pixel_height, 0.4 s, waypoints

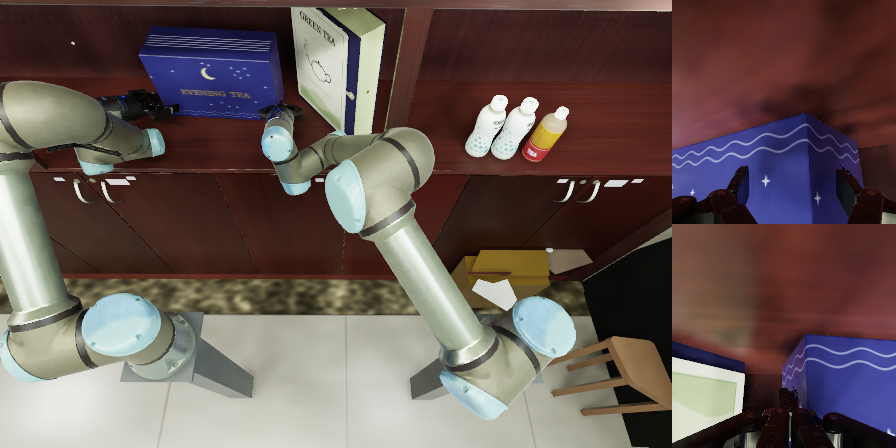R -160 886 898, -8 44 89, -100 0 -9, 0. L -513 893 917, 59 46 67, -75 0 66, 72. Camera 947, 1 88 48, 100 -1 0

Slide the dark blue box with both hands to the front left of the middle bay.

R281105061500500500499 L171101054500500500501
